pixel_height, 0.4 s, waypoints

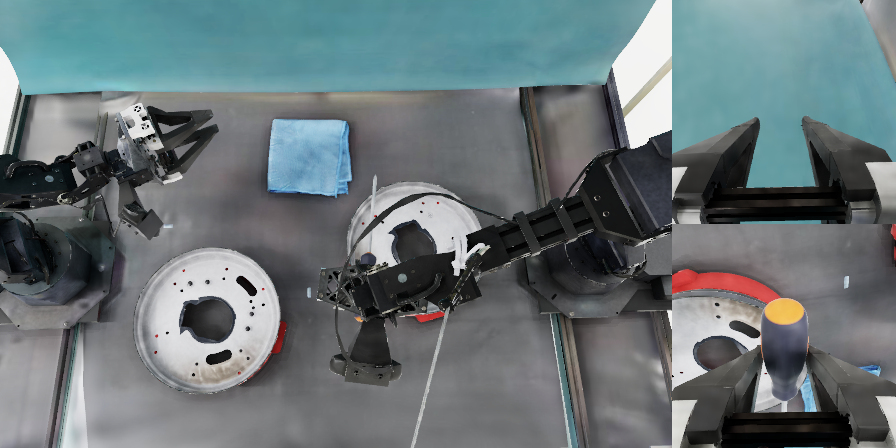R 53 810 188, -4 98 22, -99 -7 11, 30. L -180 689 406, 90 0 44, 0 100 0, 33. Camera 958, 1 94 34, 100 -1 0

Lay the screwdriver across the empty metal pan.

R384278117502514493470 L208124269500500500501
